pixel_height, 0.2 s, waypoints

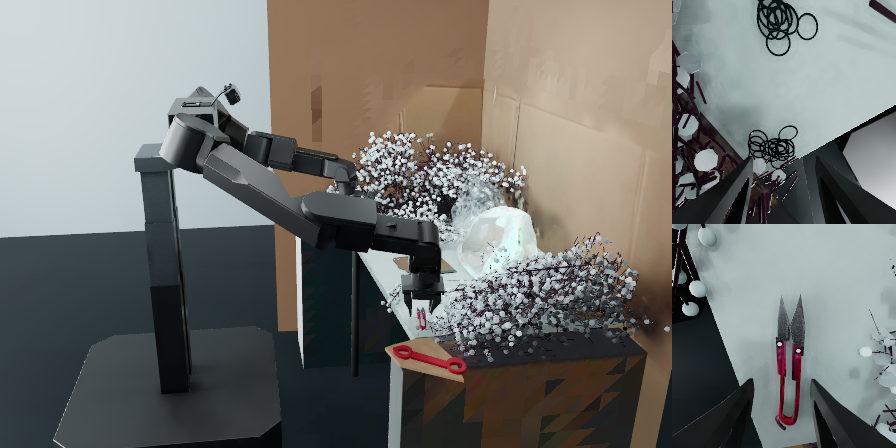R 210 762 1449, 0 98 18, 100 1 -5, 44. L 43 761 2145, 6 100 -2, -39 0 -92, 48. Camera 787, 0 34 94, 100 0 0

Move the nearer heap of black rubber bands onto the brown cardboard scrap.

R421311027500500500499 L348218026500500500499
